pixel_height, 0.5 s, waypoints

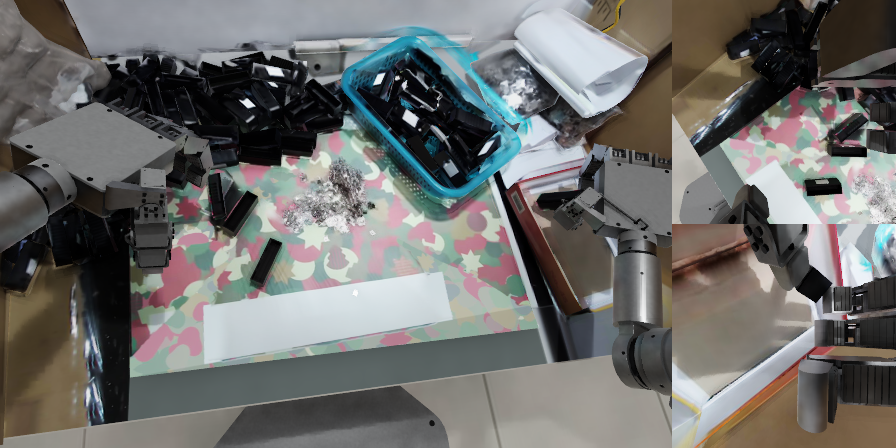R 482 576 289, 7 98 20, -69 19 -70, 20, tips -59 -75 130, -64 -105 128, -36 -110 118, -6 -90 64. L -151 495 192, 4 90 -44, -5 45 89, 121, tips -61 50 146, -92 187 128, -69 212 123, -11 105 33. Camera 655, 12 92 36, 99 -13 0

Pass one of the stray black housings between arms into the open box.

R580201071500500499517t500506505i498496503m494485512r500500500 L158218160500501499503t500500500i501499500m501499500r500500500
